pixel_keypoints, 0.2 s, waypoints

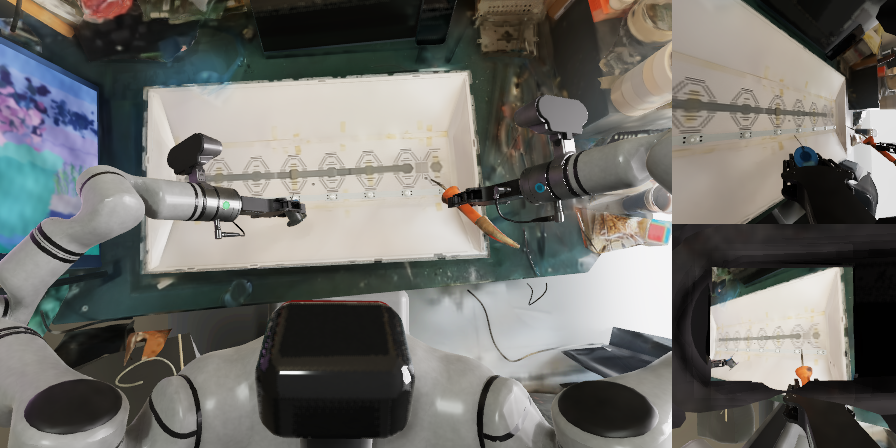R 228 -39 675, -42 11 90, 91 0 42, 32. L -90 -26 736, 60 4 80, 80 -15 -59, 44. Camera 850, -1 -12 -99

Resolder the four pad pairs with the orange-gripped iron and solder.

R695456496632469511641469489 L390478498443481520435484484
